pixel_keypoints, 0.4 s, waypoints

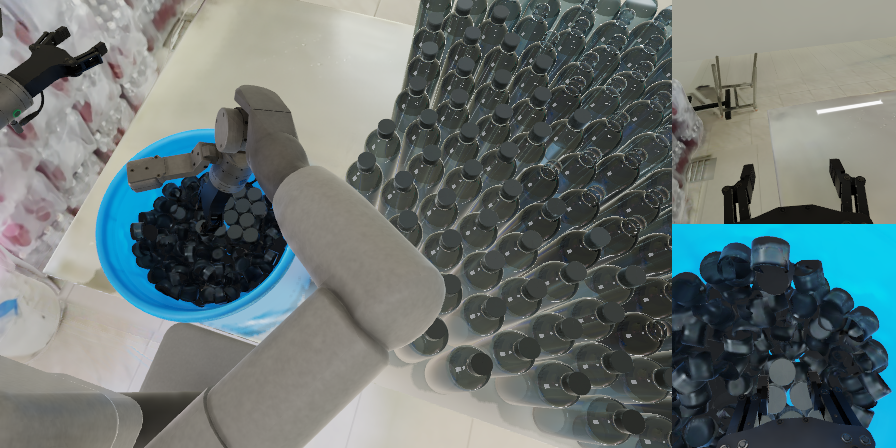R -238 -12 774, -48 43 77, -26 -90 35, 37. L -435 -313 735, 42 -75 51, 90 40 -17, 72. Camera 799, -1 -36 -93

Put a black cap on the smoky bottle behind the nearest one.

R381449509367517510362479507
